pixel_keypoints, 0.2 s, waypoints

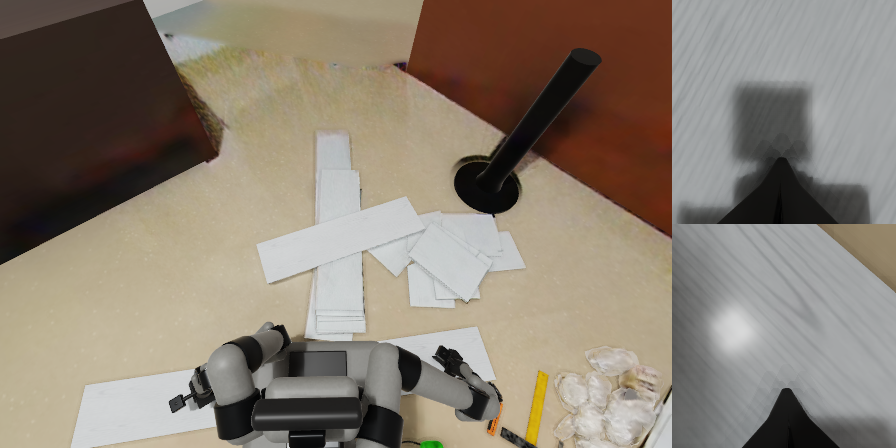R 405 548 1206, -53 5 85, 58 -70 41, 0. L -517 655 1122, -43 64 63, -54 -75 39, 0. Camera 1331, 2 -49 -87

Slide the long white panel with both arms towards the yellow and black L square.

R627718497601704500603699500 L376742505371752507373760507
